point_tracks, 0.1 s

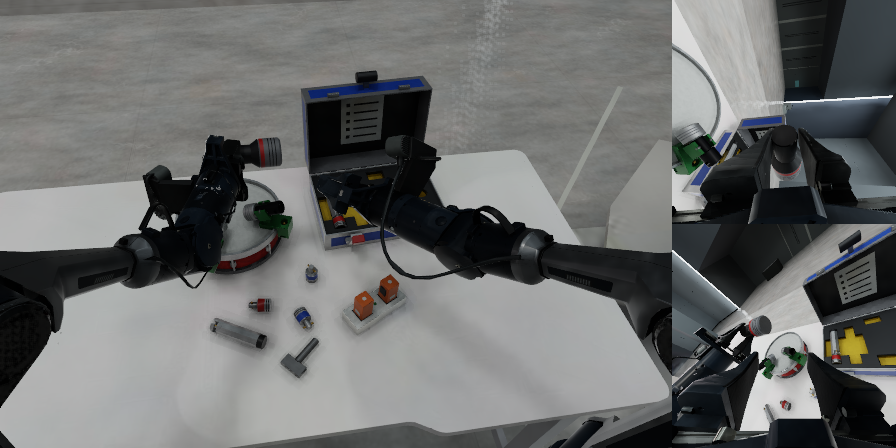R 13 -54 690, -66 -34 67, 67 13 73, 61. L -161 -108 727, 10 -66 74, 6 -74 -67, 30. Camera 723, 2 -65 -76
0: (406.1, 214.3, 0.610)
1: (326.2, 182.5, 0.661)
2: (361.9, 192.7, 0.720)
10: (210.4, 203.4, 0.638)
11: (232.0, 141.7, 0.710)
12: (234.7, 168.3, 0.743)

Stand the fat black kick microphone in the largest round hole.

0: (402.4, 208.3, 0.617)
1: (321.4, 166.9, 0.646)
2: (350.1, 182.3, 0.715)
10: (219.0, 199.6, 0.608)
11: (239.7, 136.6, 0.679)
12: (243.6, 147.3, 0.694)
